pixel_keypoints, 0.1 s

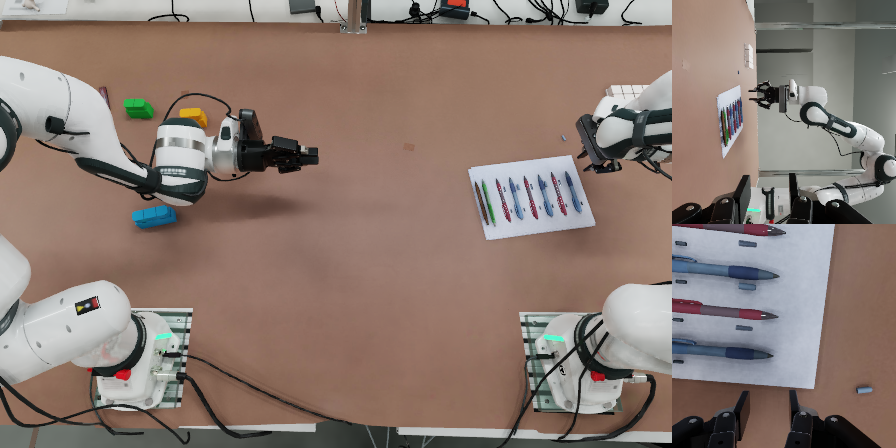R 684 -169 1097, 1 30 95, -22 -93 30, 38. L -53 -159 942, 100 1 0, 0 -32 -95, 36. Camera 1038, 0 -32 -95

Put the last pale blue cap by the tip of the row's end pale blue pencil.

R769346522747398518737367520 L427399500477390497478409504
